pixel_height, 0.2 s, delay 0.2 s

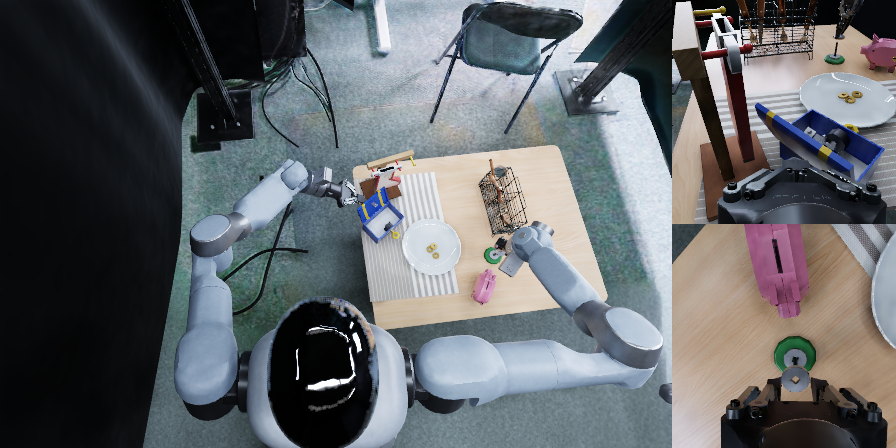R 561 1312 339, 14 97 20, -81 0 59, 31. L 121 1303 508, 82 57 -5, -6 0 -100, 0. Camera 1393, 1 95 31, 100 -1 0

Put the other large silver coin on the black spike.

R501250077500500500487 L367202089
